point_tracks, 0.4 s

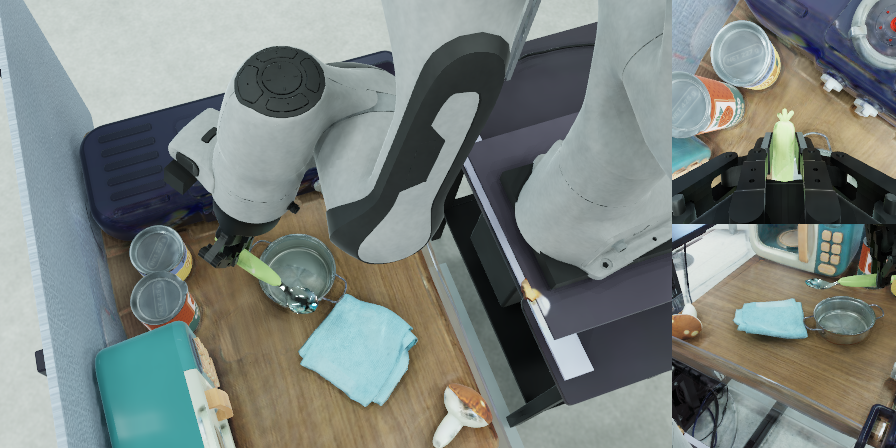R -120 28 820, -24 43 87, 55 -68 48, 20. Camera 847, 0 -41 -91
0: (249.1, 201.2, 0.715)
1: (226.6, 258.2, 0.810)
2: (247.0, 235.4, 0.830)

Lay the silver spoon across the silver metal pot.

0: (278.3, 198.2, 0.731)
1: (260.6, 255.0, 0.827)
2: (266.2, 241.6, 0.838)
